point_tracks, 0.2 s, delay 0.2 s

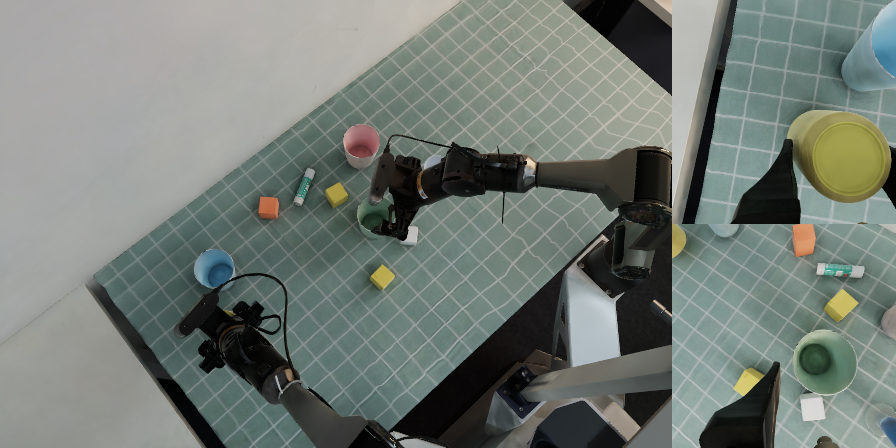R 90 -38 1083, -46 19 87, 22 -92 32, 100. L -200 191 1064, -31 1 95, 64 -74 21, 63. Camera 1161, 0 -29 -96
0: (422.9, 187.5, 0.978)
1: (378.3, 233.2, 1.063)
2: (391.0, 174.5, 1.102)
10: (235.8, 341.0, 0.950)
11: (241.5, 311.3, 1.073)
12: (210.4, 346.8, 1.055)

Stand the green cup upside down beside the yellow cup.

0: (419.4, 190.5, 0.991)
1: (376.2, 234.9, 1.078)
2: (387.2, 175.2, 1.112)
10: (234.2, 341.8, 0.959)
11: (231.1, 320.3, 1.077)
12: (215.4, 338.3, 1.068)
